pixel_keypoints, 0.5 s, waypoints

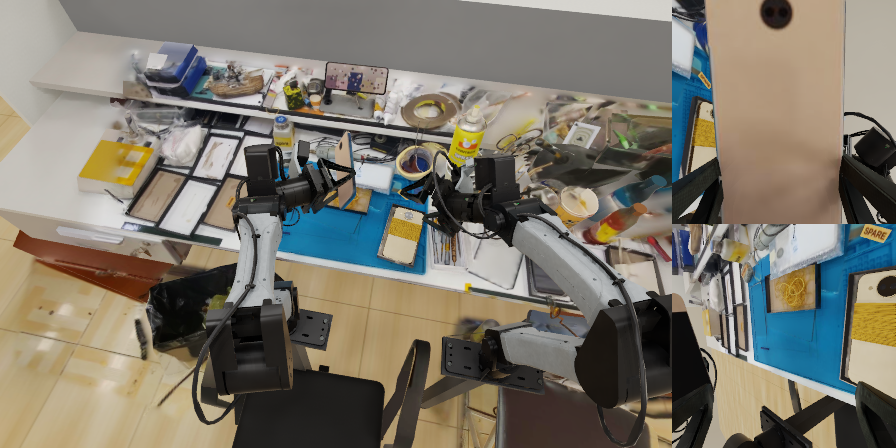R 179 -42 794, -65 -9 75, 60 55 58, 97. L 13 -88 765, 86 -24 45, 34 -38 -86, 75. Camera 838, 0 -53 -85

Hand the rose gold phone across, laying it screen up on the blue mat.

R642473519587416418581471472 L479472513538436475534471460
